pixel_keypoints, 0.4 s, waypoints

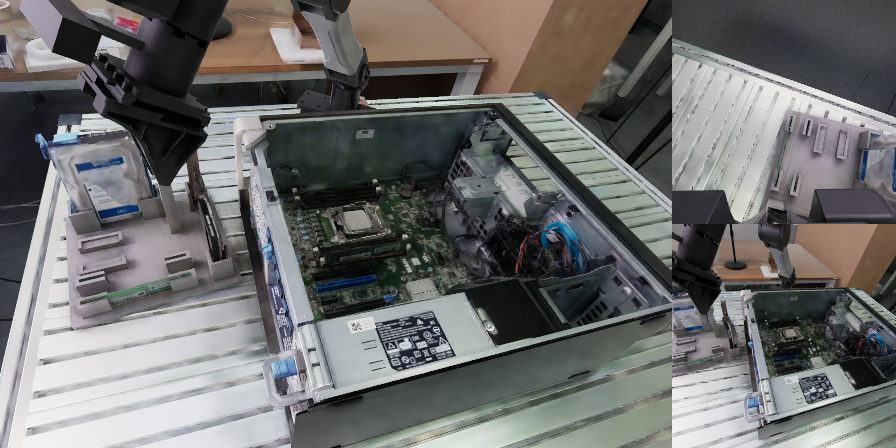R -187 -58 444, -51 80 31, -63 -59 50, 18. Camera 512, 12 -68 -72

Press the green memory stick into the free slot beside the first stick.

R339432594300567595295530606
